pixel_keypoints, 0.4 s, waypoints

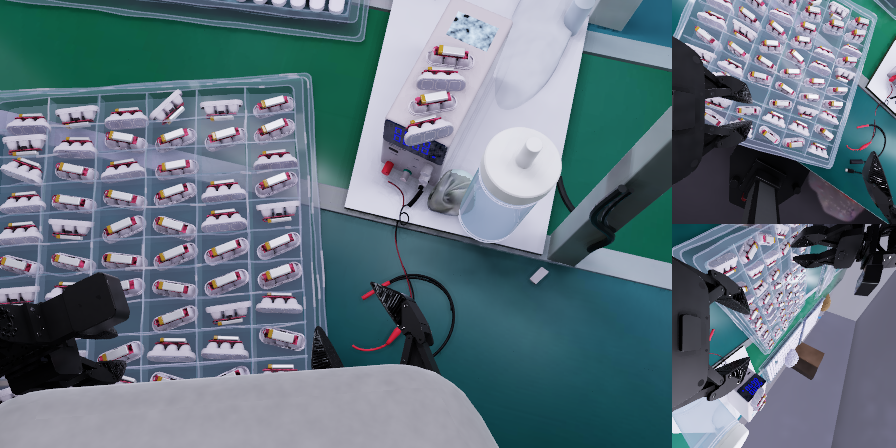R 10 94 777, -46 -73 51, 73 -63 -26, 82. L -274 156 818, 25 19 95, 37 89 -28, 32. Camera 891, 0 -31 -95

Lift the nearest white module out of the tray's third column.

R558749499478656499539580500 L236682561297715553286659552
